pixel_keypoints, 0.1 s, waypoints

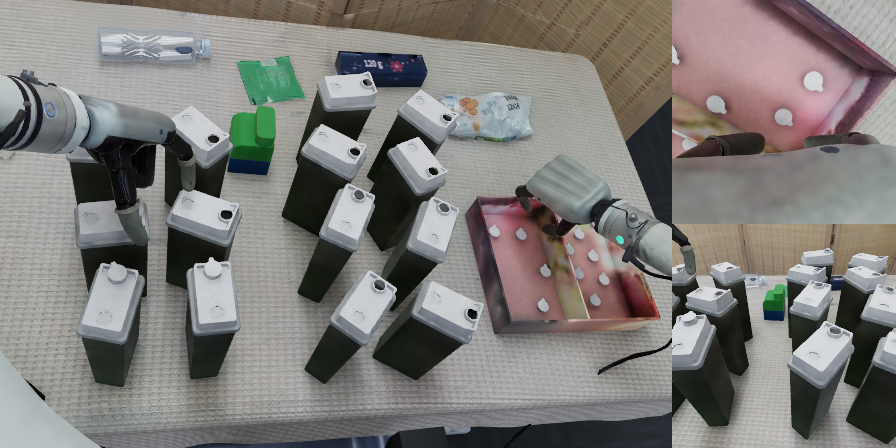R 326 -10 1043, -25 50 83, -61 -75 26, 31, tips -13 96 120, -29 121 145, -31 81 89, -41 86 70, -56 84 59. L -183 -16 676, 31 83 46, 25 -54 80, 94, tips -11 71 140, -2 152 148, 13 80 96, 28 85 79, 41 88 64. Camera 853, 25 -49 -83

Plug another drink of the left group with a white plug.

R738434509709514507685475509t500501499i500500500 L273322502351437505299526500i500500500l500500500
